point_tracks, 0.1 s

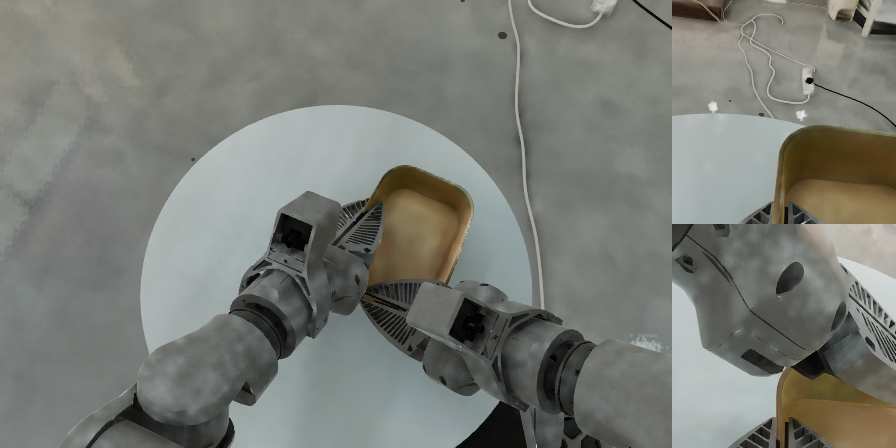R 41 85 631, -58 -13 81, 44 -88 17, 3. L 44 -17 670, 46 -45 77, 88 36 -31, 3. Camera 705, -1 -35 -94
0: (451.9, 329.4, 0.534)
1: (368.4, 308.6, 0.629)
2: (377.1, 290.1, 0.633)
10: (325.3, 259.7, 0.578)
11: (381.2, 213.4, 0.667)
12: (363.8, 206.6, 0.674)

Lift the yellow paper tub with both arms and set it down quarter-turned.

0: (446.4, 324.7, 0.537)
1: (366.6, 298.7, 0.633)
2: (375.8, 282.5, 0.636)
10: (325.4, 245.5, 0.583)
11: (384.7, 204.1, 0.670)
12: (369.6, 197.1, 0.677)
